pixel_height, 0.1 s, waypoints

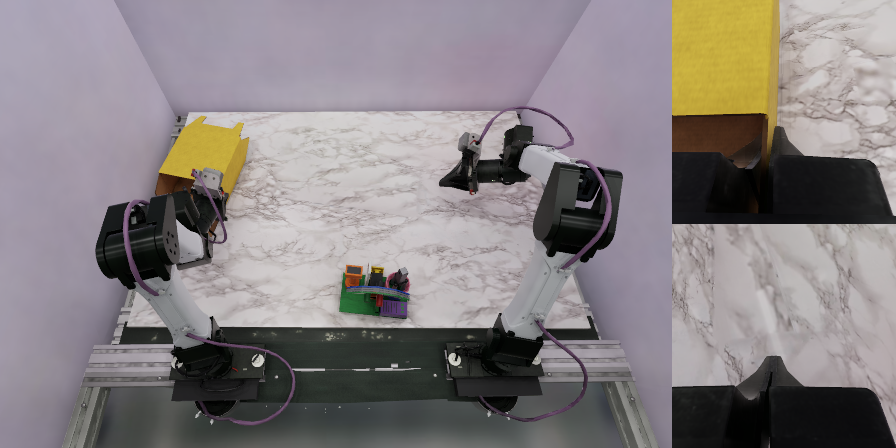R 291 761 548, -88 41 26, 28 -1 96, 0. L -303 800 532, 19 25 95, 97 11 -22, 3. Camera 848, 0 88 48, 100 0 0

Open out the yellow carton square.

R444182087500500500500 L248204041492537489497
